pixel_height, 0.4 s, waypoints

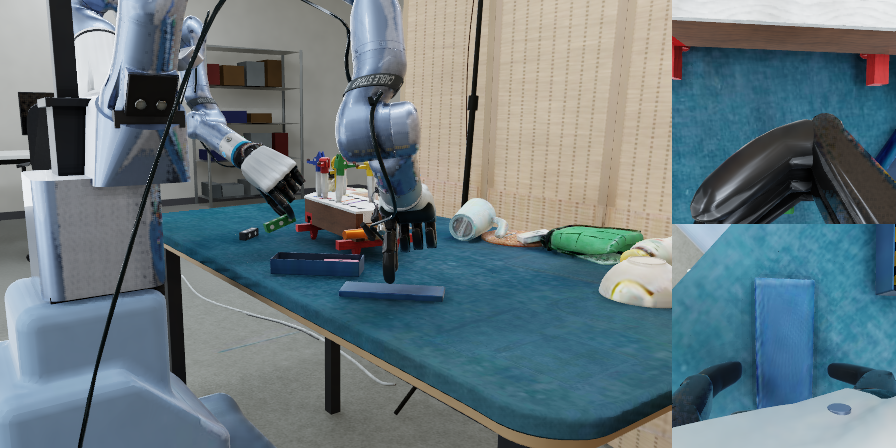R 85 229 854, -26 97 4, 18 1 98, 68, tips -9 83 130, -22 138 146, -25 79 89, -39 79 74, -58 82 68. L -92 190 1127, 28 96 8, 46 -6 -89, 17, tips 2 98 117, 24 113 142, 24 77 86, 39 75 74, 56 75 66. Camera 266, 0 18 98, 100 0 0

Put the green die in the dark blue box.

R393271037500500500507i500500500 L306223081506553490483t500500500i500500500m500500500
